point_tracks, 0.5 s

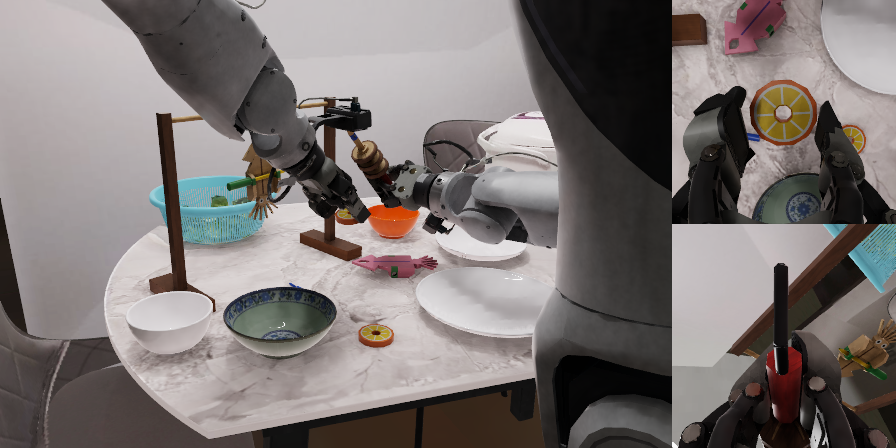R 67 -82 993, -70 -23 68, -53 80 -27, 7. L 20 -21 832, 51 53 68, 67 25 -70, 48. Camera 407, 0 -95 -32
0: (426.9, 190.7, 0.912)
1: (376.9, 172.4, 0.997)
2: (369.1, 184.3, 0.990)
10: (306.0, 161.7, 0.751)
11: (365.5, 215.3, 0.808)
12: (334.5, 204.6, 0.856)

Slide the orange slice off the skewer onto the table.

0: (426.8, 190.7, 0.911)
1: (375.8, 174.0, 0.996)
2: (370.1, 182.7, 0.991)
10: (324.5, 206.5, 0.766)
11: (372.8, 264.9, 0.820)
12: (346.6, 254.0, 0.861)
